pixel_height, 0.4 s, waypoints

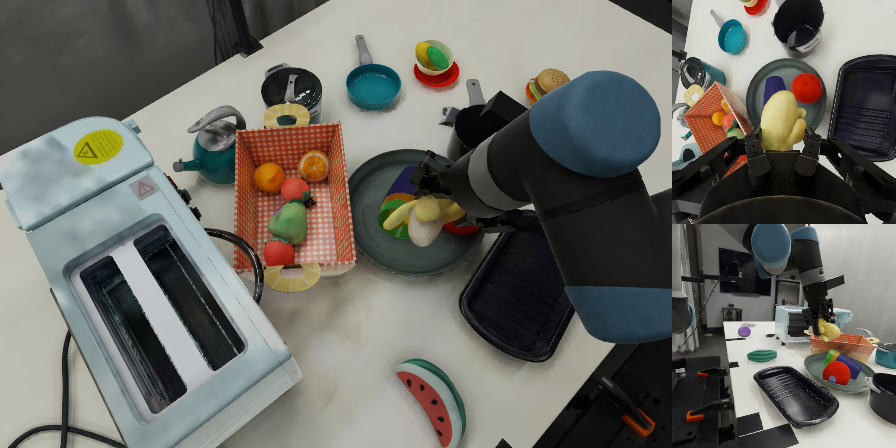R 143 506 291, -15 94 31, 84 28 -47, 56. Camera 677, 0 89 46, 100 0 0

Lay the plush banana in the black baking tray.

R523248142504469502461
